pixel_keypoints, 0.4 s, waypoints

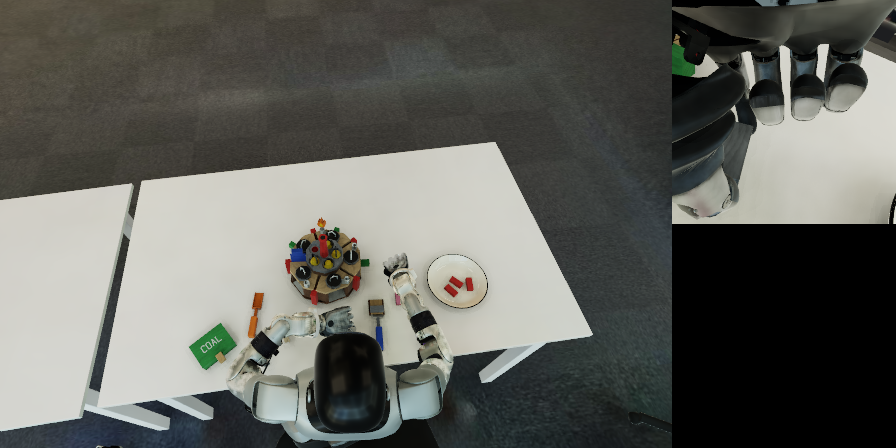R 179 162 1182, 22 53 82, 22 79 -57, 38, tips -14 -72 137, -15 -123 135, 2 -82 86, 16 -84 82, 28 -86 76. L 10 283 1082, 3 39 92, 100 -5 -1, 50, tips 13 66 138, 10 130 135, 17 82 84, 30 83 78, 44 87 71. Camera 1121, -2 -56 -83

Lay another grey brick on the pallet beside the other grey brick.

R549567468548585467553592487m500500500r500500500 L503640500517649500489651500t500500500i500500500r500500500
